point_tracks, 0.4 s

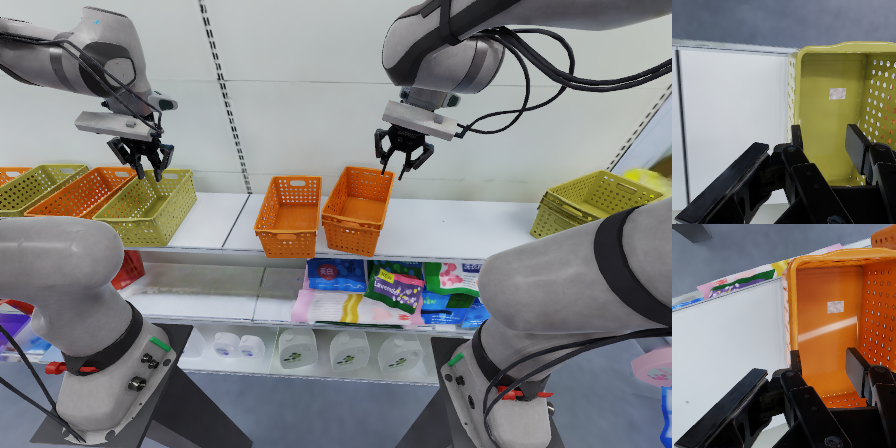R 138 -126 679, -19 72 66, -94 -32 8, 40. L -484 -126 722, -19 77 62, -98 -12 -15, 39. Camera 622, 0 -74 -68
0: (410.4, 125.5, 0.600)
1: (404.1, 176.3, 0.677)
2: (380.8, 168.8, 0.682)
10: (138.3, 130.8, 0.648)
11: (137.5, 174.0, 0.718)
12: (162.1, 177.2, 0.727)

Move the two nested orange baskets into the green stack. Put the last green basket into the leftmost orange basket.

0: (401.4, 126.8, 0.601)
1: (396.0, 177.3, 0.678)
2: (373.0, 169.7, 0.684)
10: (131.8, 126.9, 0.647)
11: (131.8, 169.9, 0.718)
12: (156.2, 173.8, 0.726)
